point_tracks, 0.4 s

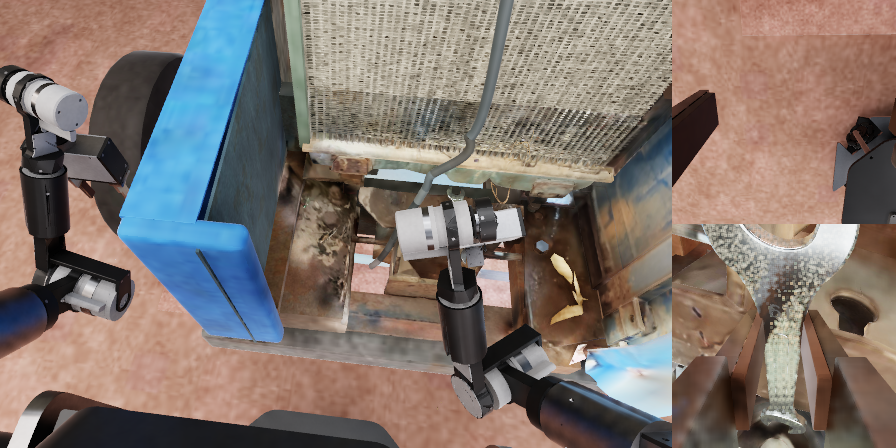R 244 25 836, 21 10 97, -97 18 19, 15. L -455 -60 896, 1 47 88, 99 12 -7, 74. Camera 772, 0 -49 -87
0: (472.1, 231.9, 0.719)
1: (476.0, 235.9, 0.833)
2: (457.0, 239.1, 0.839)
10: (78.1, 158.3, 0.790)
11: (131.4, 196.8, 0.893)
12: (86.6, 191.4, 0.900)

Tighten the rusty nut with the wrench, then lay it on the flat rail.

0: (472.2, 229.6, 0.718)
1: (472.3, 234.8, 0.832)
2: (461.4, 236.6, 0.836)
